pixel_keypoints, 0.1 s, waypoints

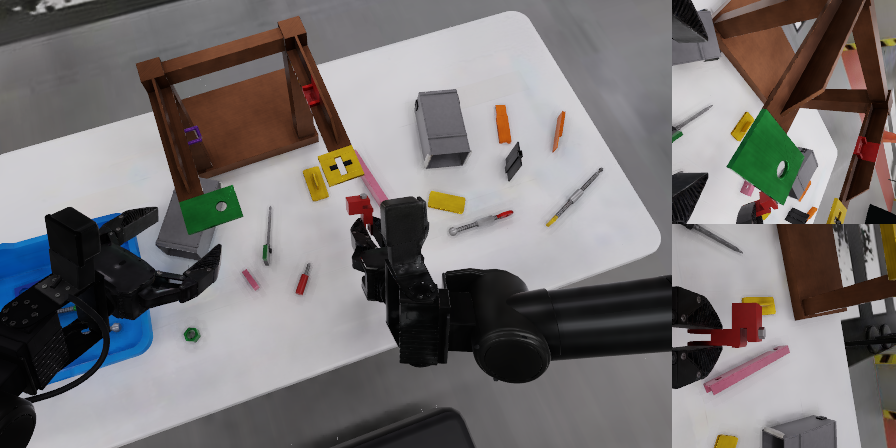R 50 6 755, -19 -44 88, 98 -14 14, 15. L -195 3 665, 47 -49 74, 86 45 -24, 104. Camera 817, 0 -35 -94

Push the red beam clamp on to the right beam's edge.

R541553498513483487525480484 L320558555419520534354453532
